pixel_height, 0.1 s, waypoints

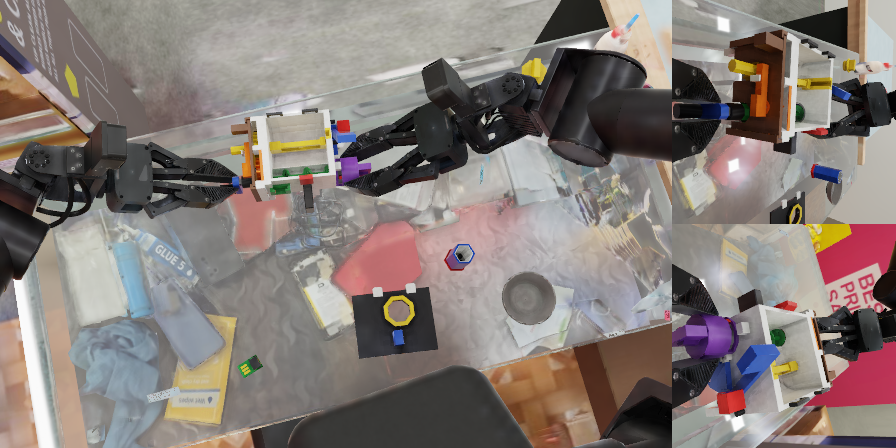R 24 911 262, -85 48 -22, -11 24 96, 39. L -156 916 244, 86 50 7, 11 -4 -99, 14. Camera 961, 0 98 20, 100 0 0

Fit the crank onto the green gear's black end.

R353172050500500500461 L230186045500500500486
